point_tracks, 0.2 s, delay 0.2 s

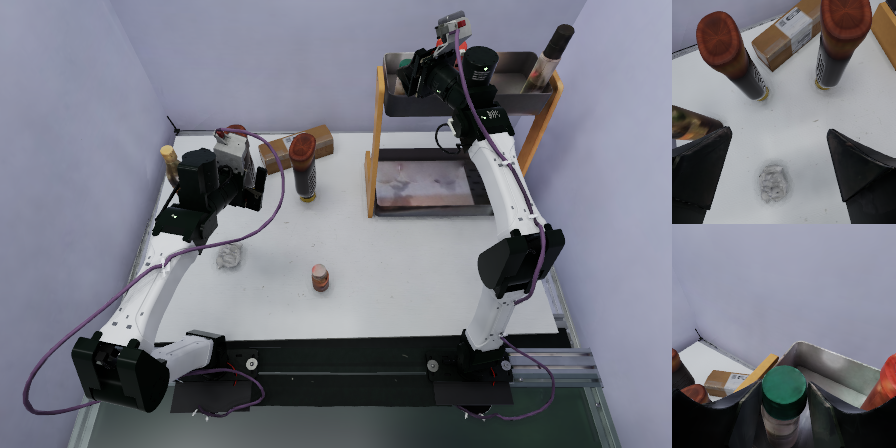R 157 -341 806, -52 -73 44, 86 -44 27, 41. L -217 -102 856, 21 -56 80, 95 32 -3, 95. Camera 949, 0 -51 -86
0: (443.8, 99.3, 0.753)
1: (396.9, 71.5, 0.797)
2: (419.3, 62.5, 0.814)
10: (217.7, 206.9, 0.760)
11: (265.4, 187.6, 0.855)
12: (218.7, 172.1, 0.858)

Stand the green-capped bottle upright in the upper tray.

0: (444.3, 98.5, 0.750)
1: (392.7, 72.9, 0.793)
2: (423.9, 60.4, 0.816)
10: (217.6, 206.9, 0.760)
11: (265.4, 187.6, 0.854)
12: (218.7, 172.0, 0.858)
